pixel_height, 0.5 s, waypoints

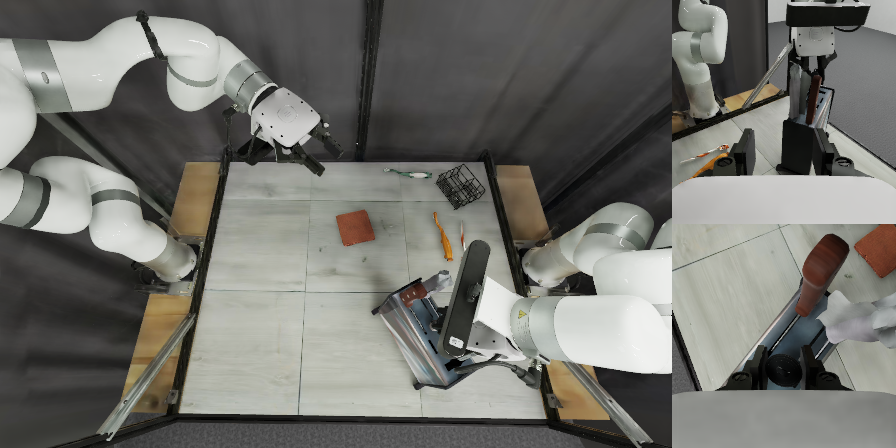R 208 595 80, -37 91 17, 41 0 91, 26. L -13 472 361, 74 31 -60, -62 -3 -78, 48. Camera 880, 0 90 43, 100 0 0

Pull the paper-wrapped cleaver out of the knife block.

R445321286500500500511 L328160408500500500501
